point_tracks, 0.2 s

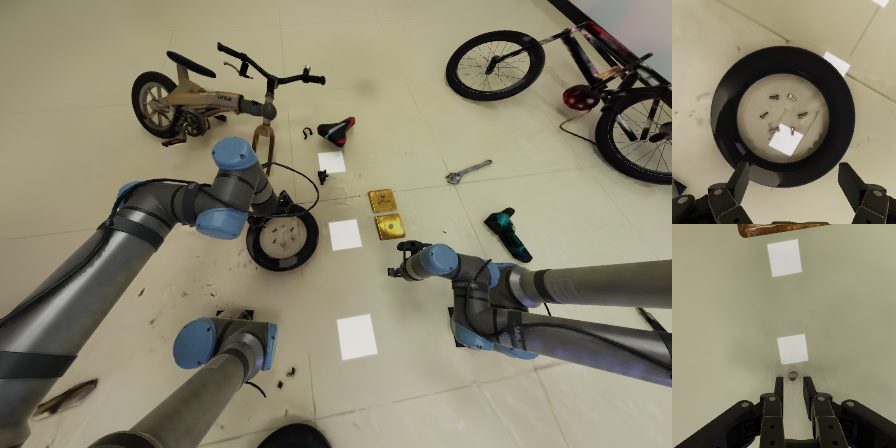R 253 204 760, -3 37 93, 100 0 3, 23. L -208 -18 652, -3 37 93, 80 -55 24, 88. Camera 807, 3 -37 -93
0: (410.4, 270.4, 0.648)
1: (393.3, 274.5, 0.759)
2: (403.9, 274.5, 0.760)
10: (264.7, 202.2, 0.540)
11: (289.2, 210.4, 0.665)
12: (262.1, 227.3, 0.639)

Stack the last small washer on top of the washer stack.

0: (408.8, 270.3, 0.663)
1: (392.4, 274.4, 0.773)
2: (402.8, 274.4, 0.775)
10: (264.7, 202.2, 0.541)
11: (289.2, 210.4, 0.665)
12: (262.1, 227.3, 0.639)
